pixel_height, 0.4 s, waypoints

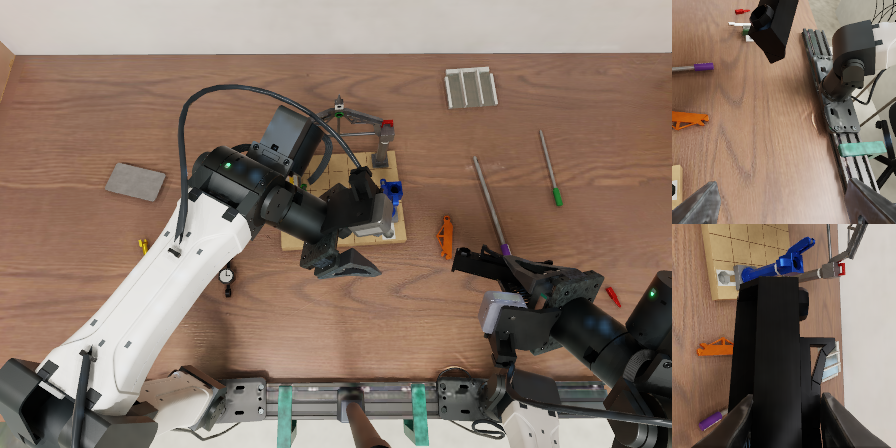R 231 512 112, -37 60 71, 7 -74 67, 30. L 53 525 145, 79 56 -24, -12 -24 -96, 60. Camera 784, 0 94 33, 100 0 0

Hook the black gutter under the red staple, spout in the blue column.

R485268262517476474470 L383249271503507493501
